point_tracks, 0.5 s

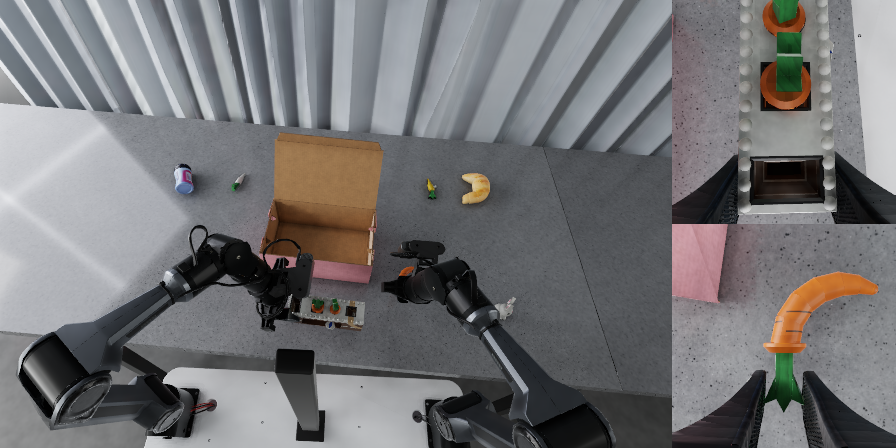R 153 151 821, -17 27 95, 98 8 16, 21. L -86 170 763, 43 52 74, -12 84 -53, 46. Camera 834, 3 -56 -83
0: (426.4, 285.9, 0.707)
1: (395.8, 291.3, 0.818)
2: (413.4, 292.3, 0.824)
10: (261.3, 282.5, 0.674)
11: (291.8, 321.7, 0.745)
12: (297.5, 291.2, 0.780)

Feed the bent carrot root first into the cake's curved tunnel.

0: (410.0, 293.2, 0.626)
1: (368.3, 290.8, 0.728)
2: (376.3, 287.1, 0.737)
10: (211.9, 305.4, 0.619)
11: (240.5, 298.5, 0.737)
12: (243.7, 289.1, 0.737)
